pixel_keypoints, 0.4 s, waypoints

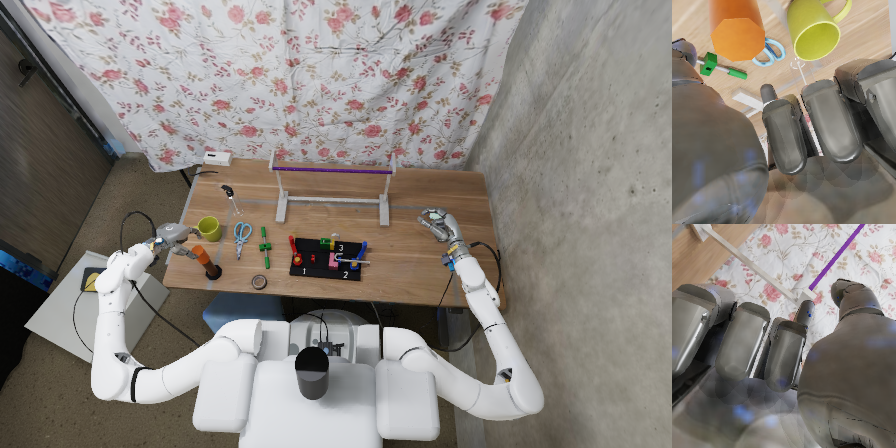R 303 -28 1263, -84 -25 48, -53 52 -67, 22, tips -59 -145 235, -56 -174 235, -29 -143 139, -8 -144 135, 11 -149 126. L -519 87 1312, 8 49 87, -6 -87 49, 65, tips -72 130 222, -72 208 223, -33 154 124, -12 156 120, 8 162 113. Camera 1420, 0 -51 -86

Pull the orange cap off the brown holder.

R619501500588483503582494497i500500500r500500500 L346512502360519503357554499t500500500i500500500
